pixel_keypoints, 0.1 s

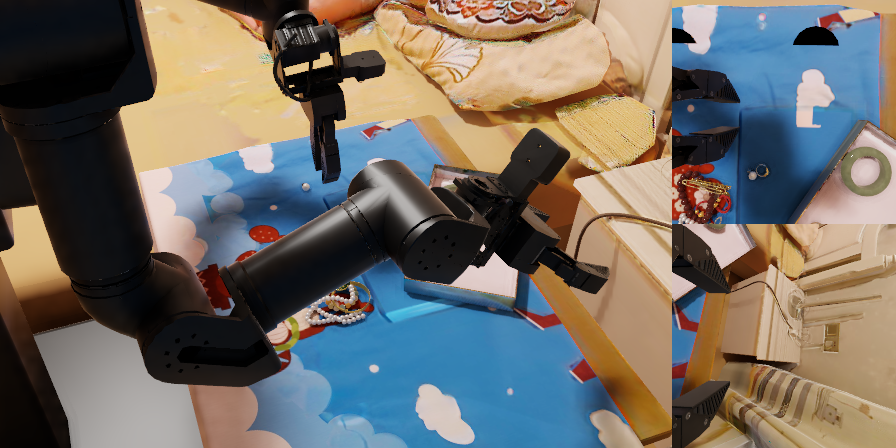R 323 35 1037, 71 15 69, 49 60 -63, 108. L -17 -94 1351, 4 73 68, 33 64 -70, 33. Camera 904, 0 -74 -67

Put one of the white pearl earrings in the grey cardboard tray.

L479330508487426508478402505
